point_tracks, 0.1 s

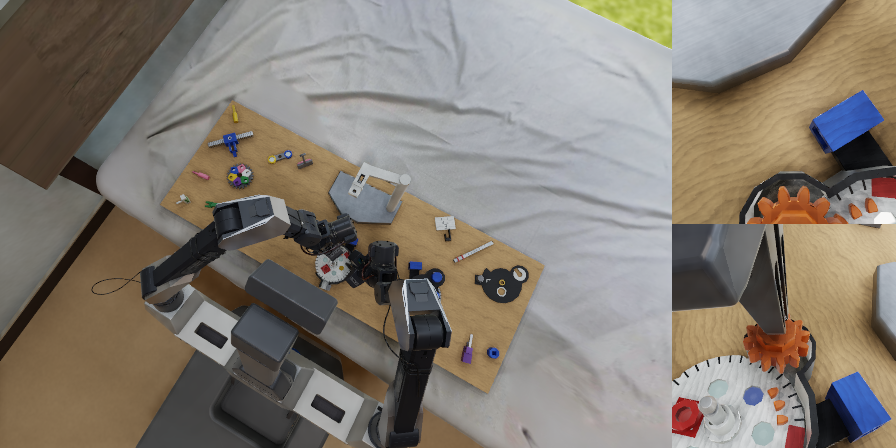R 45 106 1144, -43 -22 88, 69 -70 16, 28. L -17 51 1164, 18 7 98, 62 77 -17, 8. Camera 1229, 0 -23 -97
0: (372.3, 273.8, 1.039)
1: (345.9, 266.0, 1.141)
2: (357.1, 254.3, 1.148)
10: (321.7, 239.8, 1.046)
11: (333.1, 244.7, 1.162)
12: (327.3, 237.4, 1.166)

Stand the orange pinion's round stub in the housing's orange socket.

0: (372.3, 273.8, 1.039)
1: (346.0, 265.9, 1.141)
2: (357.0, 254.5, 1.148)
10: (321.3, 240.0, 1.048)
11: (332.0, 243.7, 1.164)
12: (327.9, 238.5, 1.168)
